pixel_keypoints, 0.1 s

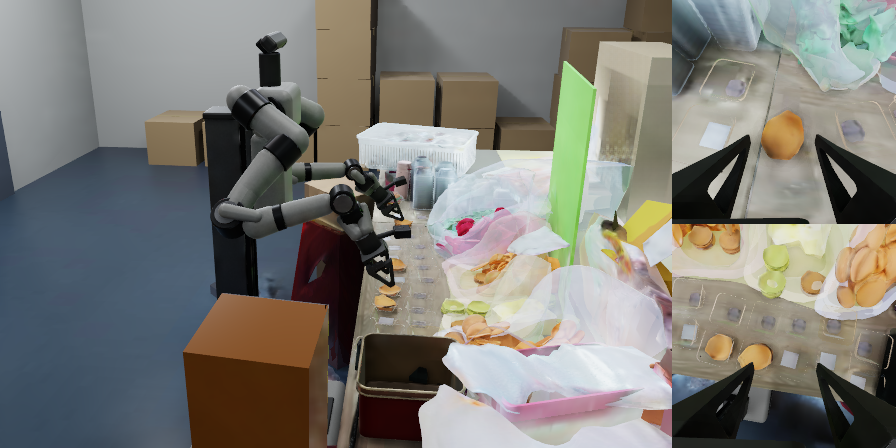R 136 135 1695, 50 81 31, 4 34 -94, 78. L 230 -35 2391, 70 66 27, 5 34 -94, 78. Base. Camera 833, 0 -94 -34

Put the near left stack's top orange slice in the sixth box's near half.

R530522500550565502555591498 L540454500565492502561480498 B500500500
